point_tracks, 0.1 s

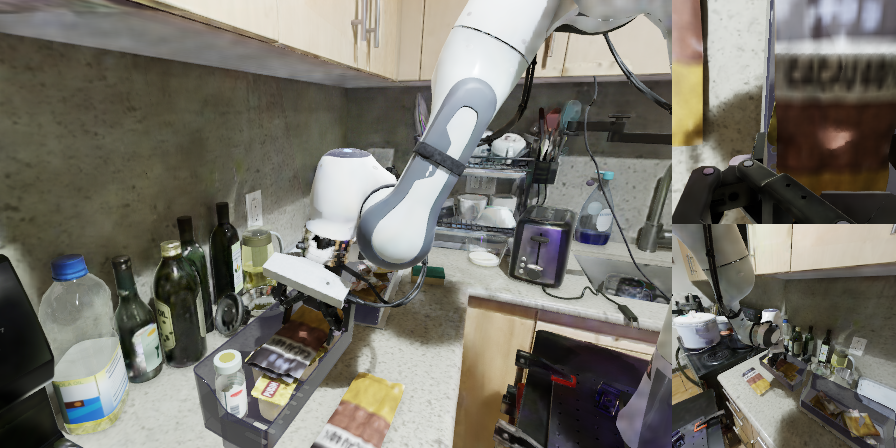R -54 203 661, -21 91 37, -90 -32 29, 87. Camera 487, 1 -95 -31
0: (319.5, 278.1, 0.617)
1: (333.0, 345.0, 0.645)
2: (282.6, 321.1, 0.676)

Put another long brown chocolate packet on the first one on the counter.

0: (315.9, 281.2, 0.620)
1: (331.1, 347.1, 0.649)
2: (280.8, 324.2, 0.680)
